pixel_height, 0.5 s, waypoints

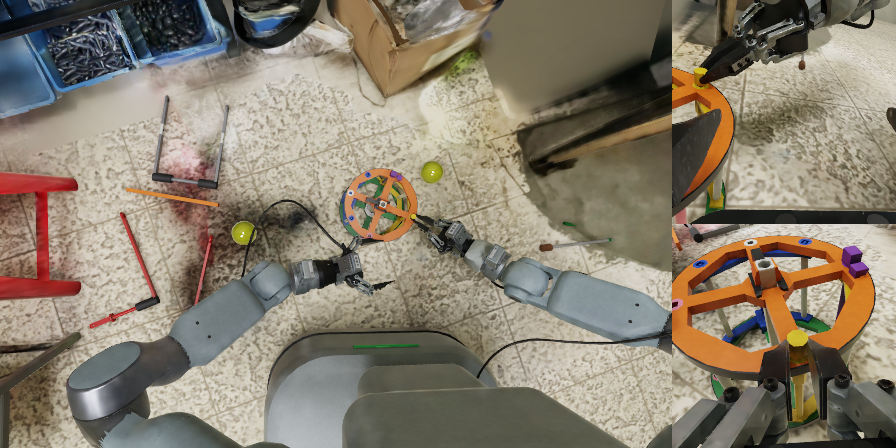R 291 952 60, -70 50 51, 59 1 81, 12. L 211 905 -48, 97 20 16, 21 -25 -94, 100. Camera 1105, 9 100 5, 100 -9 0

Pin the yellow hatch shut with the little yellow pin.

R414218147500500499488 L389260200500500500499
